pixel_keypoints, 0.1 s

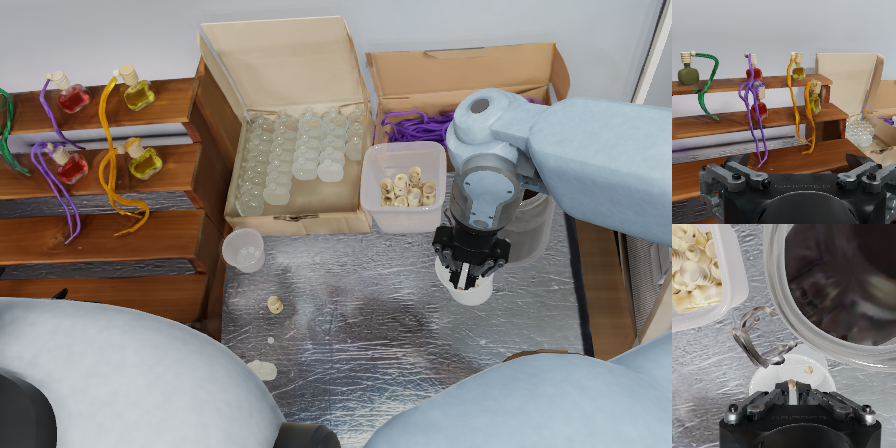R 169 84 891, 3 57 82, 95 23 -19, 9. L -373 66 817, 42 -64 64, 90 22 -36, 104. Camera 840, -17 -53 -83

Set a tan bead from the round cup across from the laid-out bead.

R639483447618559453634565455
